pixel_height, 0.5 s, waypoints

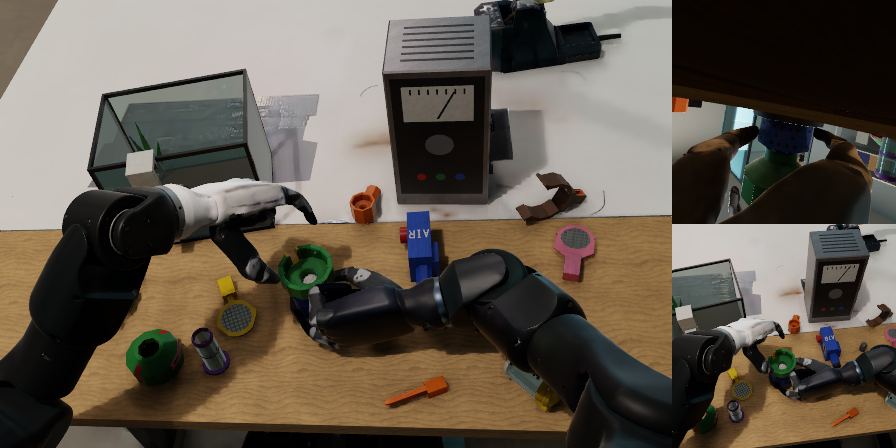R -124 684 468, -63 38 68, -66 19 -72, 49, tips -18 68 182, -20 139 190, -26 87 129, -44 91 126, -64 96 121. L -140 604 474, 44 87 -23, 48 -1 88, 74, tips 9 81 159, 8 176 161, 19 114 109, 37 109 105, 54 114 103. Camera 710, -11 76 64, 99 14 0

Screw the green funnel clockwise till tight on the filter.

R319297019500500500451i500500500 L290250106500500500505t500501500i500500500r500500500
